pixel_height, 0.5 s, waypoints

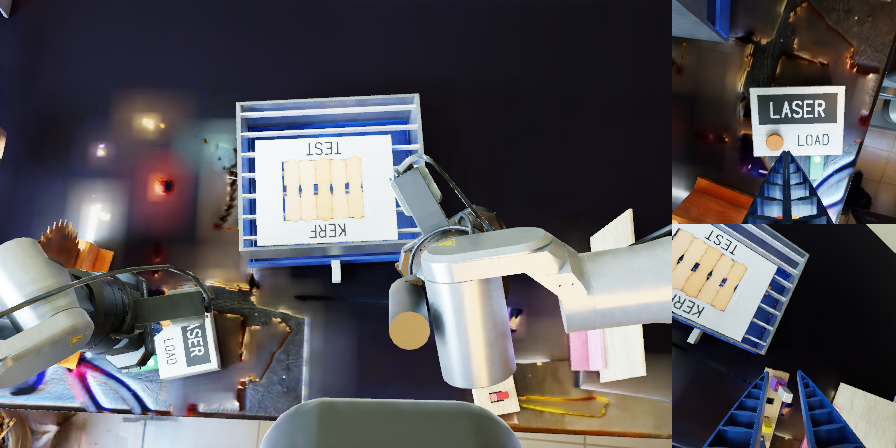R 137 928 227, 6 88 47, 84 -30 45, 28. L -245 1067 130, 23 97 5, 19 0 -98, 0. Camera 1142, 0 97 25, 100 0 0

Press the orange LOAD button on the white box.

R449233214500500500501 L161319069500500502500
